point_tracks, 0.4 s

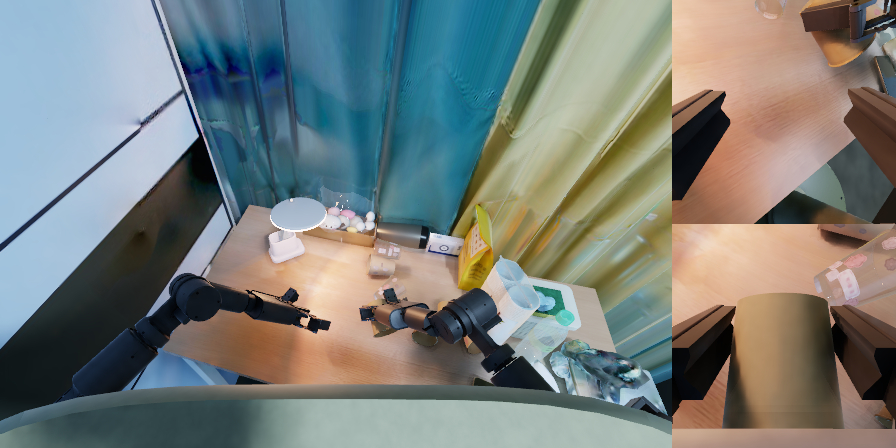R 115 230 889, -23 14 96, 96 -15 26, 58. L -48 241 811, 67 36 65, 65 13 -75, 71. Base. Camera 935, 1 -66 -75
0: (395.0, 312.0, 0.773)
1: (364.2, 309.8, 0.879)
2: (390.0, 303.8, 0.898)
10: (279.9, 310.7, 0.733)
11: (328.4, 325.9, 0.777)
12: (306.6, 313.2, 0.844)
base: (0.000, 0.000, 0.000)

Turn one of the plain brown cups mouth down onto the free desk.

0: (399.4, 323.4, 0.734)
1: (359.0, 319.6, 0.824)
2: (381.5, 305.2, 0.858)
10: (288.5, 309.0, 0.731)
11: (341.3, 322.4, 0.754)
12: (320.6, 317.0, 0.829)
base: (0.000, 0.000, -0.001)
